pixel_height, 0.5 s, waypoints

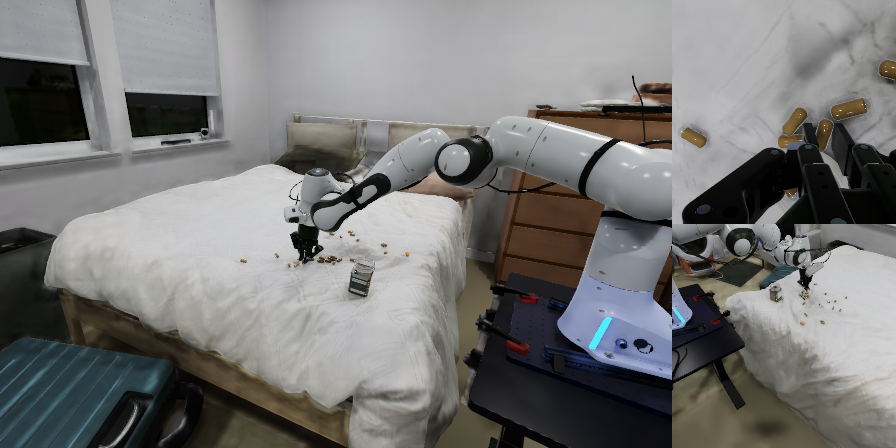R -96 536 1081, -14 96 24, 82 25 -51, 19. Camera 564, 1 35 94, 100 -4 0

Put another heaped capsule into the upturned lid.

R304260022500500499481
